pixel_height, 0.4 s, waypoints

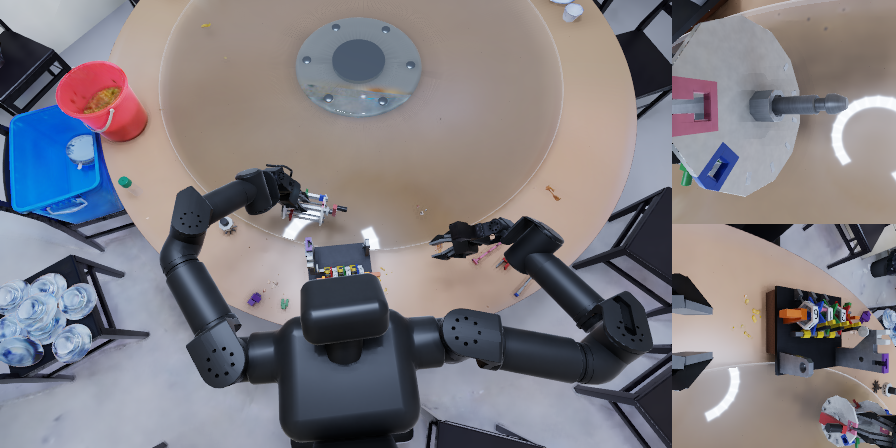R 292 1037 277, -64 76 -6, -9 0 100, 33. L -135 1140 472, 42 90 -8, 19 0 98, 30. Camera 1258, -2 94 33, 100 2 0

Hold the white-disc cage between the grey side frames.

R436250221500500500501 L305206109500500500501
